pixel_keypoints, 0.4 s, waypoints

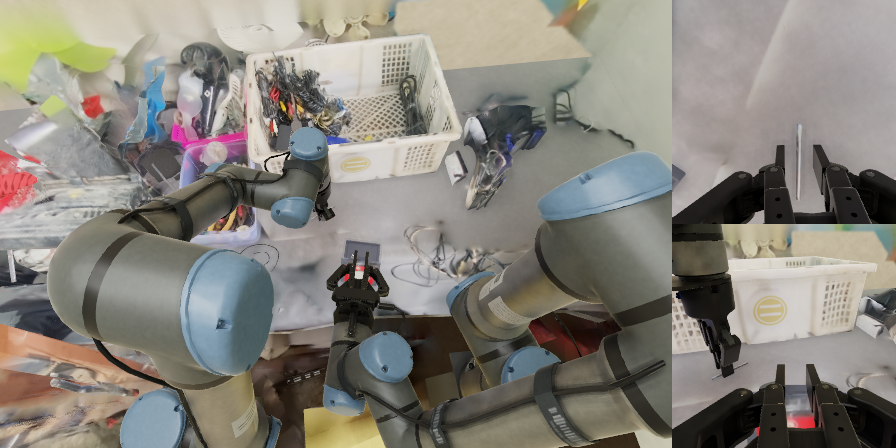R 56 75 865, 14 -75 64, 99 11 -9, 20. L -46 -32 1042, 2 42 91, -53 -76 36, 26. Camera 952, -2 -42 -91

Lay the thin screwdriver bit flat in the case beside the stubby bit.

R519621500520550499530551501 L480451503480476501486491504
